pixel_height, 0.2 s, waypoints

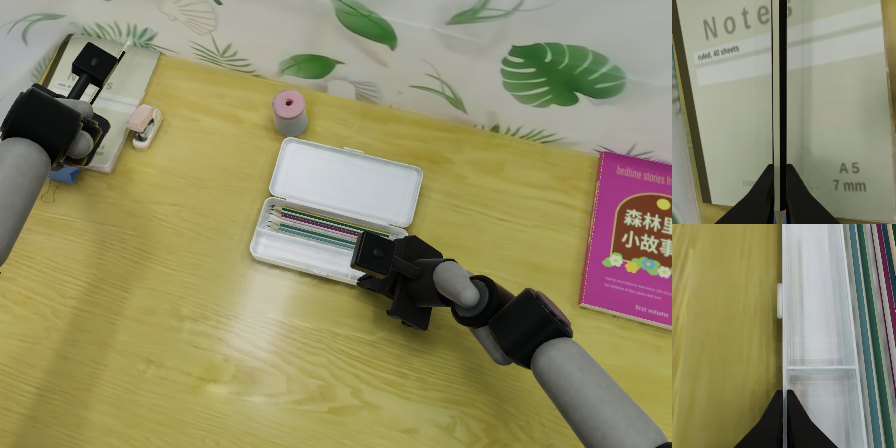R 40 779 212, -68 71 18, 26 0 97, 2. L -368 755 431, -23 86 46, 84 41 -35, 6. Camera 804, 0 94 35, 100 0 0

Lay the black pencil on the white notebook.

R366283025500500500498 L078129040500501499496
